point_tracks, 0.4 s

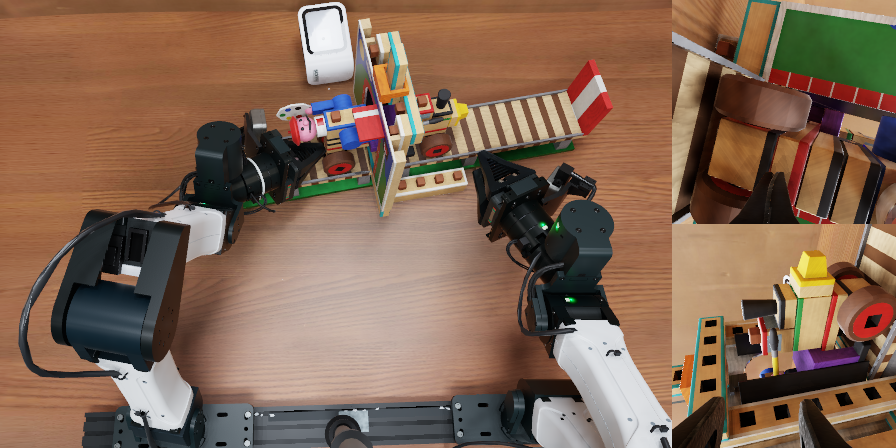R 200 -79 774, -44 -76 47, 3 52 86, 34. L -28 -114 875, 80 -39 46, 18 -57 -80, 0. Camera 910, 1 -31 -95
0: (534.2, 233.8, 0.717)
1: (484.9, 154.7, 0.751)
2: (477.4, 178.2, 0.797)
10: (251.0, 178.3, 0.820)
11: (318.9, 146.6, 0.867)
12: (316.8, 155.3, 0.883)

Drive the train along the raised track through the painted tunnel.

0: (532.7, 238.5, 0.723)
1: (483.0, 160.5, 0.759)
2: (475.6, 184.4, 0.804)
10: (254.4, 173.1, 0.824)
11: (320.9, 140.8, 0.871)
12: (318.8, 149.4, 0.887)
